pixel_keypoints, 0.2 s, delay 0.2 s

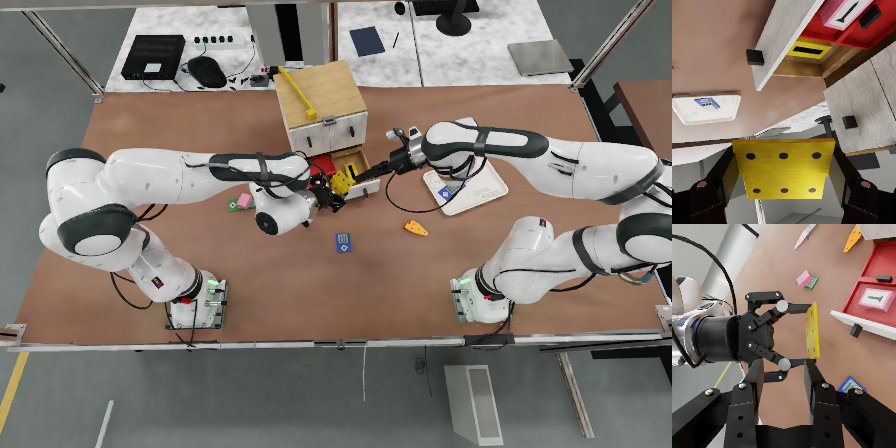R 78 -143 994, -82 29 48, 43 -22 87, 40. L 7 -127 1081, 52 -37 77, -67 -74 10, 72. Camera 1192, -2 -41 -91

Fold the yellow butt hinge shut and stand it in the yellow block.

R561410497522433492529431501 L489461498505437494515454497
